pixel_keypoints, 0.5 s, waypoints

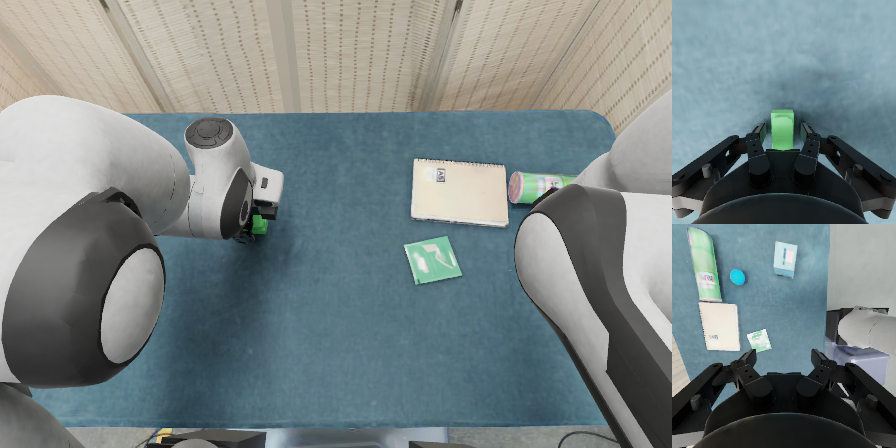R 270 58 567, -1 42 91, -6 90 -42, 85. L -183 -1 906, 0 41 91, -9 91 -40, 55. Camera 850, 0 -40 -92

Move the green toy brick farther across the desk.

L404460497412522498418475497
